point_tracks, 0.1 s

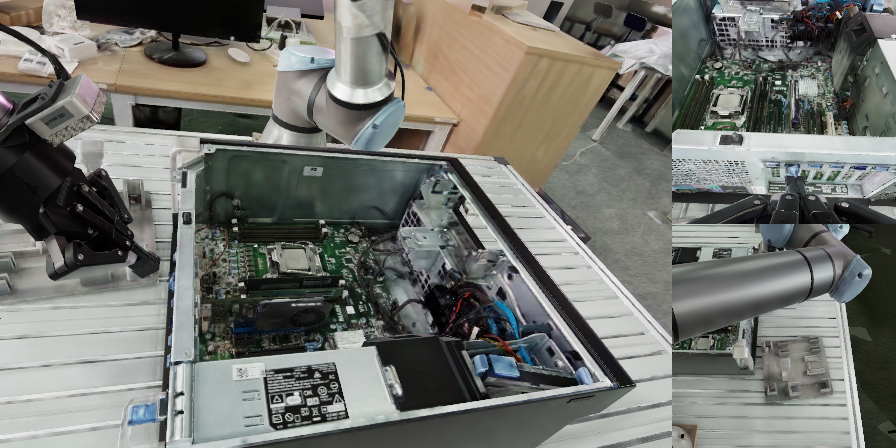R -190 38 406, 39 60 70, 24 67 -70, 0. Camera 491, 23 -74 -63
0: (33.2, 181.2, 0.322)
1: (144.5, 255.0, 0.413)
2: (142.7, 269.9, 0.399)

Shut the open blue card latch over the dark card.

0: (34.4, 183.4, 0.325)
1: (145.2, 256.2, 0.416)
2: (143.4, 271.0, 0.401)
